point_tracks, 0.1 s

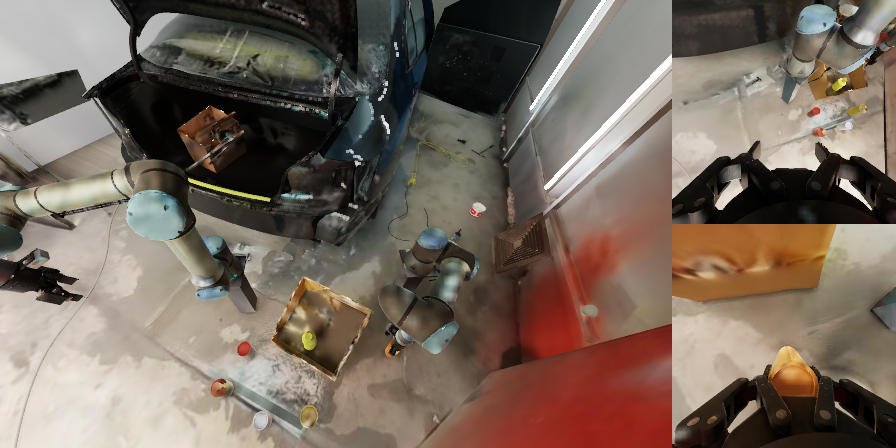R 308 642 1244, -5 63 78, 65 -57 50, 61. L -853 218 784, 24 47 85, 74 47 -47, 87. Camera 1508, 4 -63 -77
0: (400.8, 340.7, 1.151)
1: (390.7, 352.9, 1.224)
2: (398.9, 340.1, 1.265)
10: (29.1, 280.3, 0.682)
11: (81.4, 300.3, 0.759)
12: (73.9, 280.6, 0.809)

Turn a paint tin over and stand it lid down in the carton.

0: (399.3, 342.1, 1.147)
1: (390.9, 351.5, 1.228)
2: (395.1, 345.0, 1.249)
10: (29.3, 280.2, 0.682)
11: (81.6, 300.3, 0.759)
12: (74.0, 280.6, 0.809)
